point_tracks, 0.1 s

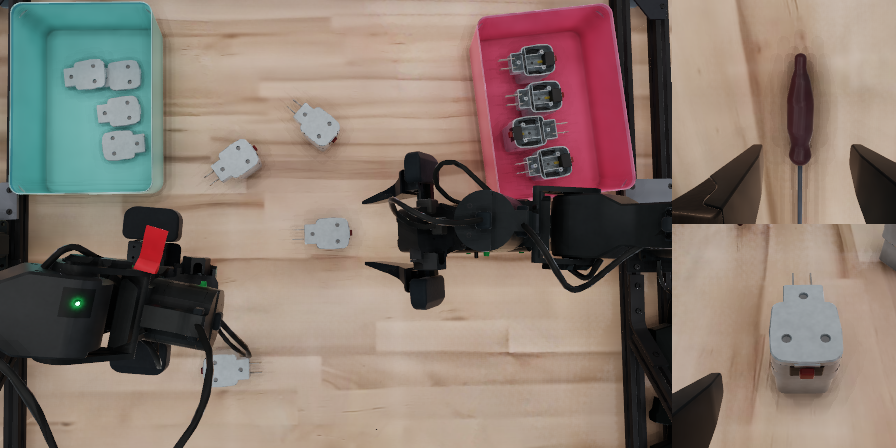R 49 11 630, -83 5 55, -4 -100 3, 74. L -216 77 622, -2 4 100, -8 100 -5, 36. Camera 700, 2 -4 -100
0: (464.9, 228.3, 0.563)
1: (375.4, 269.2, 0.628)
2: (372.1, 196.5, 0.631)
10: (128.1, 294.0, 0.502)
11: (164.1, 306.8, 0.621)
12: (168.3, 262.5, 0.623)

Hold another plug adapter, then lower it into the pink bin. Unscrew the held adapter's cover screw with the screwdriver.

0: (448.9, 228.7, 0.580)
1: (363.1, 268.3, 0.644)
2: (360.2, 197.7, 0.648)
10: (136.7, 290.7, 0.526)
11: (170.1, 304.1, 0.645)
12: (174.1, 262.0, 0.648)
